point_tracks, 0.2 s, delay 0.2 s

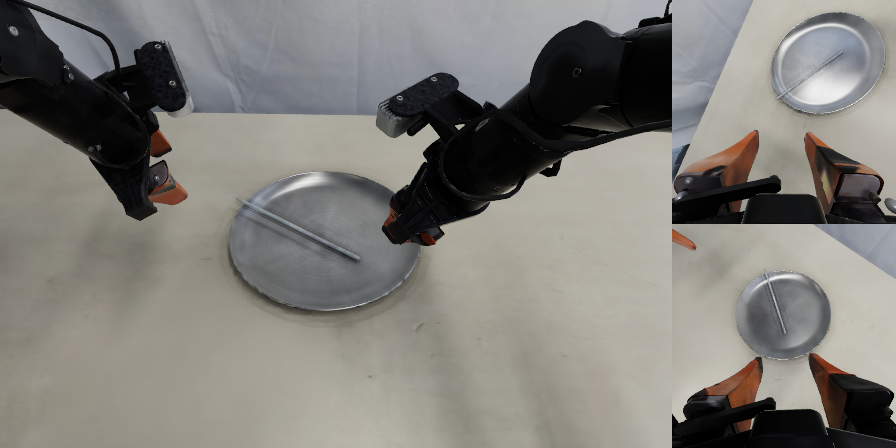R 82 -12 477, -37 35 86, 70 -51 50, 63. L -189 -60 510, 24 29 93, 39 85 -36, 55. Camera 468, 2 -71 -71
0: (490.9, 158.0, 0.373)
1: (389.2, 232.9, 0.456)
2: (437.9, 193.6, 0.497)
10: (85.5, 115.6, 0.399)
11: (175.0, 198.1, 0.497)
12: (157.9, 143.8, 0.524)

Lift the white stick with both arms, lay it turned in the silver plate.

0: (421.8, 146.9, 0.430)
1: (345.4, 224.6, 0.503)
2: (377.3, 189.1, 0.547)
10: (178.4, 115.6, 0.492)
11: (213.1, 201.8, 0.578)
12: (232.0, 162.8, 0.607)
